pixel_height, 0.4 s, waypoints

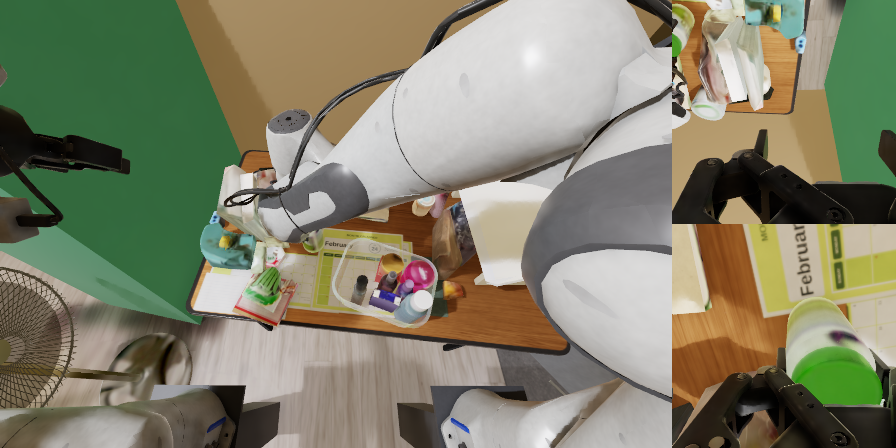R -77 630 361, 0 100 0, -30 0 -96, 61. L -351 299 276, 1 87 50, -100 -1 4, 87. Camera 708, -1 86 51, 100 1 0

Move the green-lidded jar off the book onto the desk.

R309229075499500500466
